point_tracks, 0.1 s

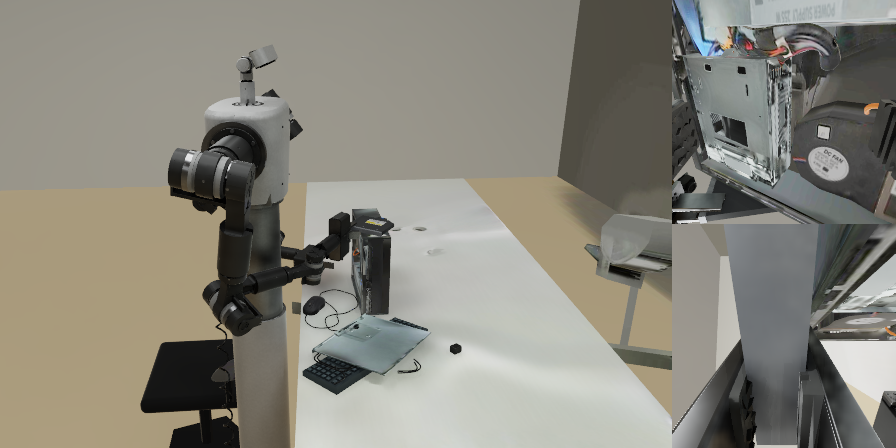R 56 9 2087, 43 -31 85, -1 94 35, 12. L -3 140 2278, 92 13 -37, 39 -32 86, 80. Camera 1031, 0 -94 -34
0: (337.3, 238.1, 1.985)
1: (352.1, 222.3, 2.082)
2: (352.0, 230.9, 2.093)
10: (306.7, 256.4, 2.322)
11: (340.4, 256.2, 2.321)
12: (330.0, 266.1, 2.235)

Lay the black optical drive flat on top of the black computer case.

0: (337.2, 240.0, 1.989)
1: (352.0, 225.8, 2.087)
2: (351.9, 231.2, 2.094)
